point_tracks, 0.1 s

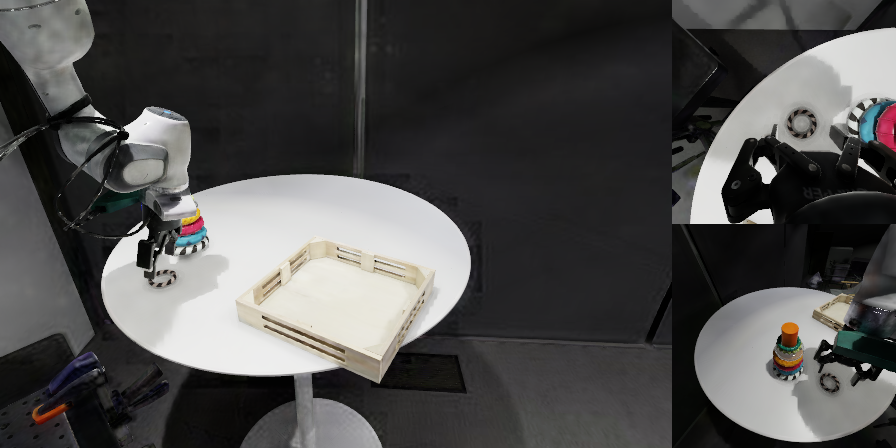R -386 92 860, -26 84 48, 8 -47 88, 88. Camera 528, -1 -88 -48
0: (162.3, 219.8, 0.803)
1: (147.4, 280.9, 0.813)
2: (171.0, 252.9, 0.908)

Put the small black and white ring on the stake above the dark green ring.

0: (162.7, 229.3, 0.819)
1: (148.1, 289.3, 0.828)
2: (171.1, 261.0, 0.923)
